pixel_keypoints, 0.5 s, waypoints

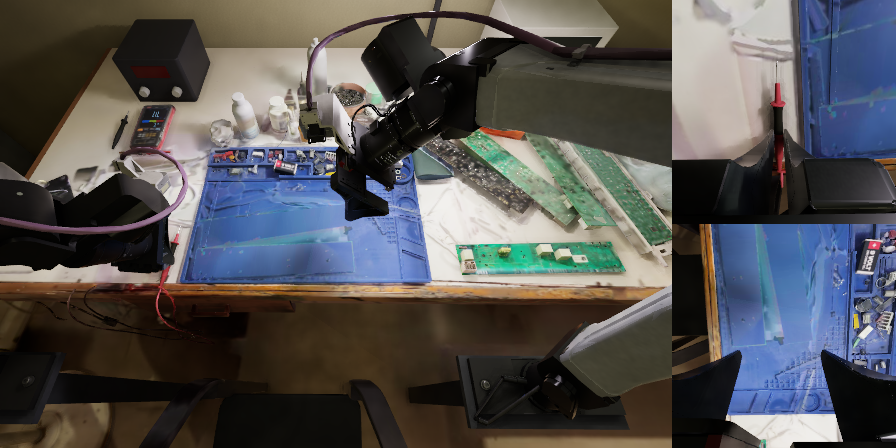R 21 -52 496, -65 37 66, 2 -86 50, 87. L -305 60 550, 2 0 100, 100 7 -2, 10. Camera 524, 0 -50 -87

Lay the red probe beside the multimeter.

R572394500513496497513413502 L253496390319497415307497415
